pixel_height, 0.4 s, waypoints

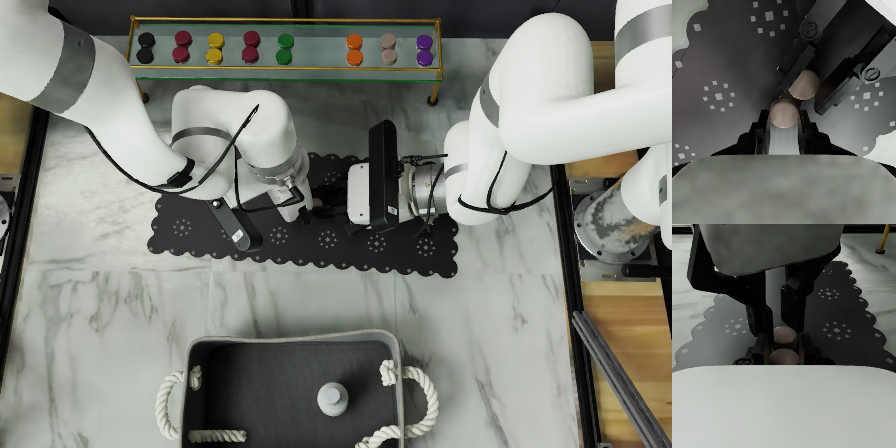R -34 953 380, -94 34 2, 2 0 100, 25. L -81 956 374, 0 100 0, 52 0 -85, 26. Camera 978, -1 94 34, 100 1 0

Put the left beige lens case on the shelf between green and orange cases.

R319203025500500500493 L290203021500576501494
